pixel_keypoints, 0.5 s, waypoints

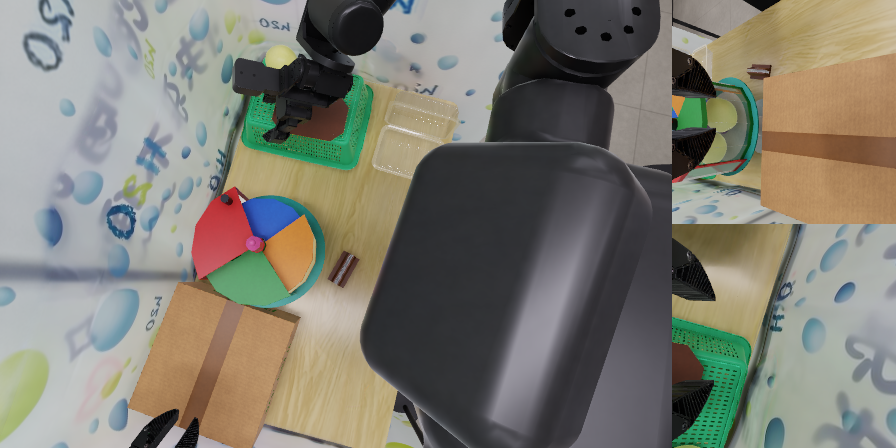R -149 -233 779, -52 2 85, 0 -100 2, 72. L -242 314 551, 25 -38 89, -93 -34 12, 27. Camera 973, 0 -16 -99

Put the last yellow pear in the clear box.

R447230559431294566453232571 L286893500333789500361809499
